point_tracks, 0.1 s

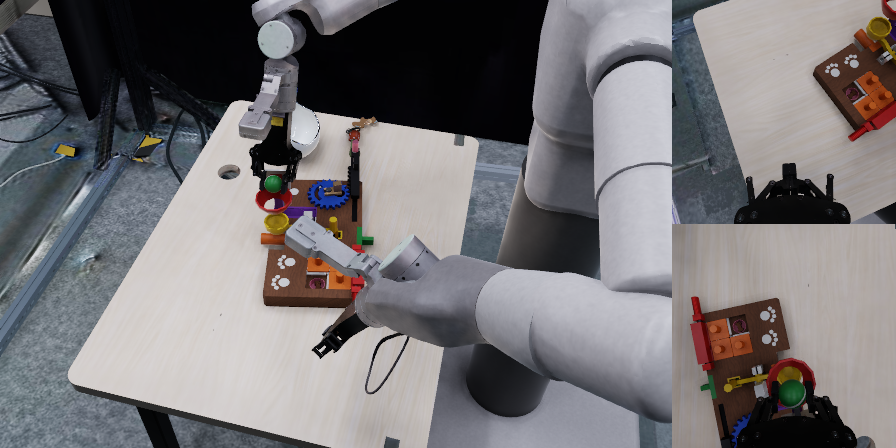R -111 -74 1212, -10 91 39, -97 -17 16, 32. L -8 161 998, -42 39 82, 56 -60 57, 0. Camera 984, 0 -69 -72
0: (277.9, 116.9, 1.165)
1: (287.7, 185.0, 1.208)
2: (259.9, 180.3, 1.216)
10: (368.1, 310.3, 0.900)
11: (334.7, 329.1, 1.004)
12: (327.0, 338.5, 0.992)

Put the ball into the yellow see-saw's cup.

0: (277.6, 118.2, 1.164)
1: (278.7, 184.9, 1.209)
2: (268.0, 183.1, 1.212)
